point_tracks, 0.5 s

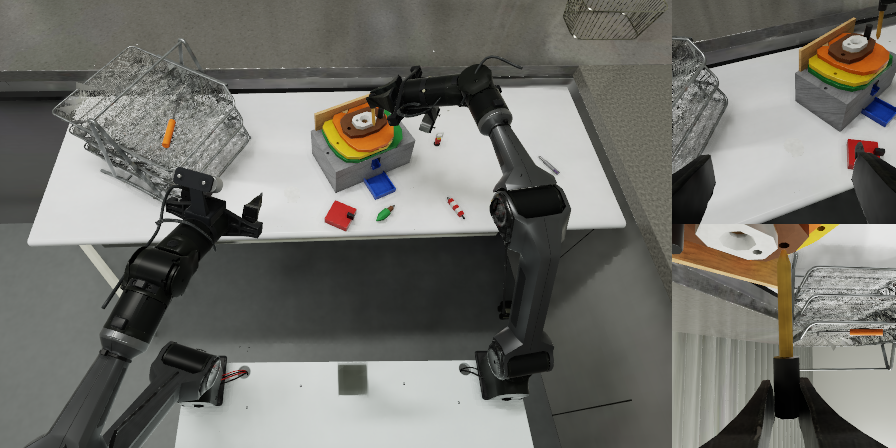R 83 -266 877, -82 -9 57, -39 81 -44, 13. L -176 -48 712, 24 -52 82, 96 27 -11, 84. Camera 895, 1 -49 -87
0: (428.6, 93.2, 0.808)
1: (377.9, 93.2, 0.884)
2: (372.4, 103.8, 0.869)
10: (197.8, 233.3, 0.614)
11: (261.9, 204.0, 0.707)
12: (206.1, 188.2, 0.718)

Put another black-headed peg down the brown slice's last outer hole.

0: (423.4, 84.7, 0.795)
1: (368.7, 82.1, 0.856)
2: (365.3, 88.3, 0.847)
